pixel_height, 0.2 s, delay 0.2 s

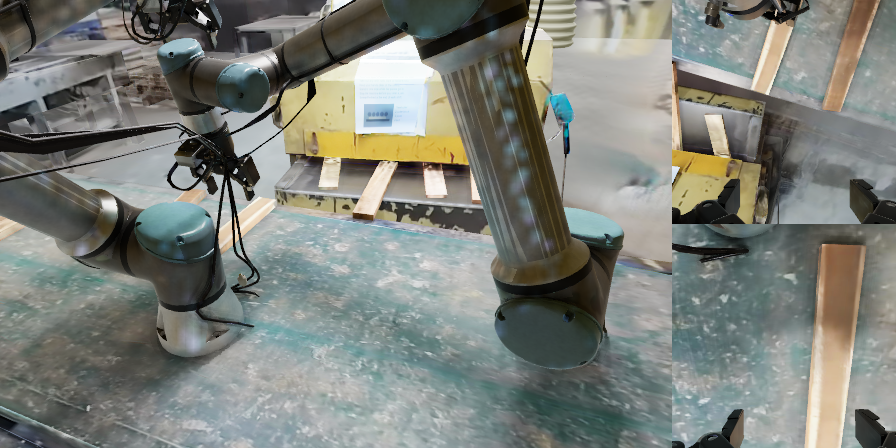R -239 422 839, 9 97 22, -93 0 37, 88. L -301 141 961, 5 87 49, -100 2 5, 88. Camera 560, -2 51 86, 100 4 0

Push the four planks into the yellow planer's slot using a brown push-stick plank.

R207226070497503501500
